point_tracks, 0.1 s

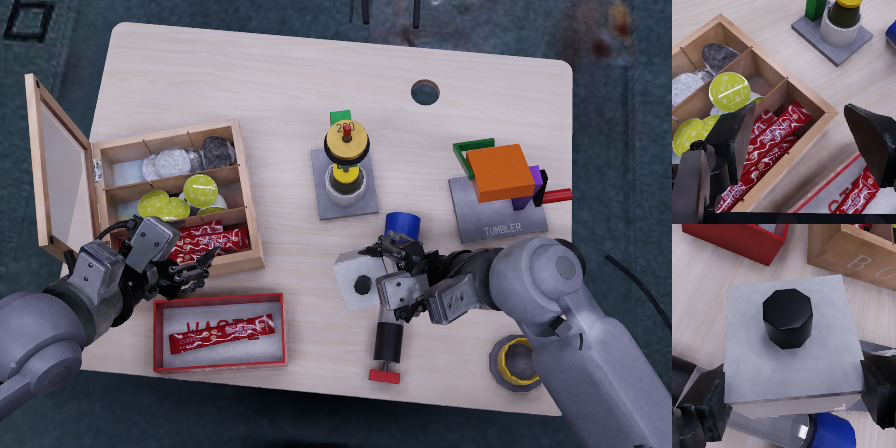R 49 74 1078, -58 4 82, -31 -93 -17, 70. L -185 18 1010, 41 -35 84, 81 56 -16, 59. Camera 1165, 0 -29 -96
0: (427.3, 277.3, 0.980)
1: (380.2, 304.6, 1.086)
2: (361.0, 246.5, 1.070)
10: (141.9, 274.3, 0.909)
11: (221.3, 254.3, 1.004)
12: (174.8, 221.1, 1.016)

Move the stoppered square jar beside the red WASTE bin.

0: (417.8, 270.5, 0.998)
1: (364.2, 291.5, 1.093)
2: (356.2, 258.9, 1.091)
10: (142.0, 274.3, 0.909)
11: (221.5, 254.5, 1.004)
12: (174.6, 220.9, 1.016)
